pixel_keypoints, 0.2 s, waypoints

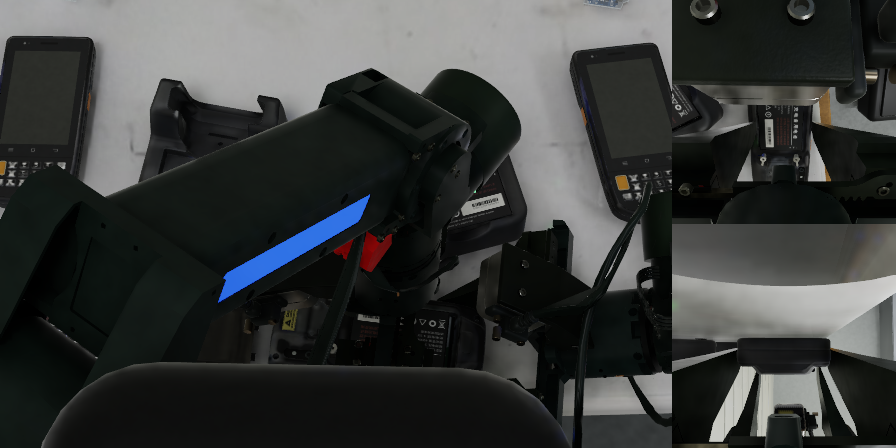R 81 87 912, -88 11 46, -14 86 -49, 68. L 41 75 894, 3 48 88, -14 87 -47, 56. Camera 849, 0 -50 -87

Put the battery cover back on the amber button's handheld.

R781665500618638489612728511 L542509466538716469553552472
